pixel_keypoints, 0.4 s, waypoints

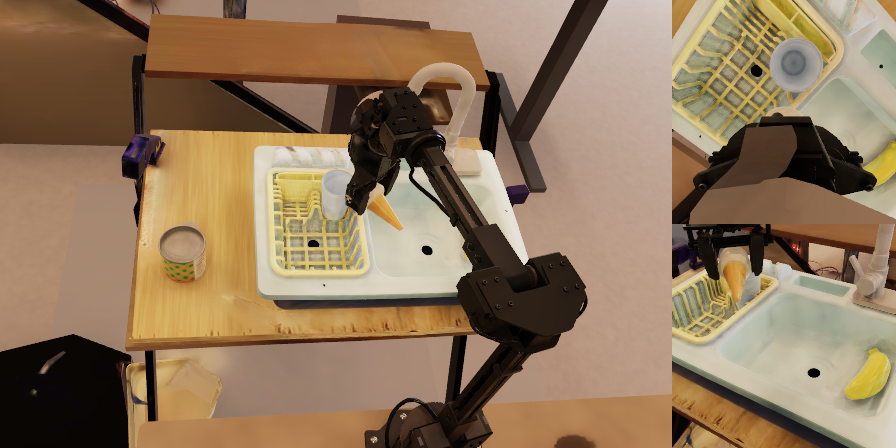R 45 -39 814, -13 60 79, 68 -53 51, 41. Camera 752, 14 -59 -80

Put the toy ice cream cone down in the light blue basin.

R590363528563460540573448513
